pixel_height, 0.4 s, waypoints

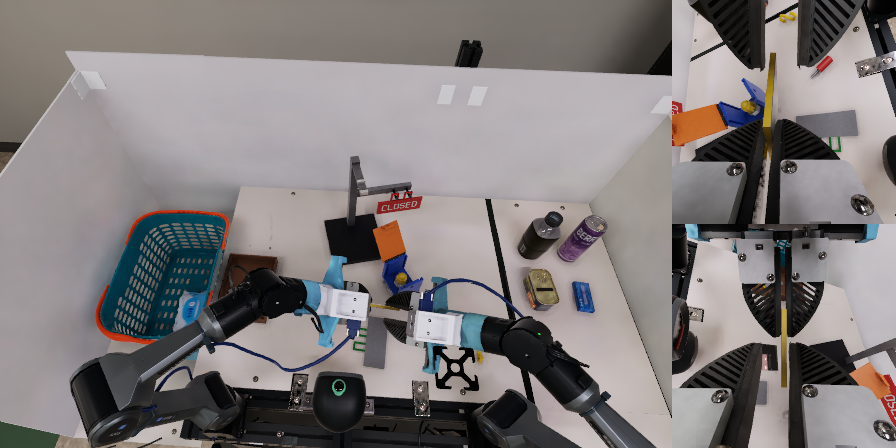R 114 705 284, -73 56 39, 14 -44 89, 21. L 63 732 314, 68 69 22, -15 44 -89, 5. Camera 952, 1 82 57, 100 -1 0

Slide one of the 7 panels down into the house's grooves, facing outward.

R382306235501503501499 L364304220500500500495
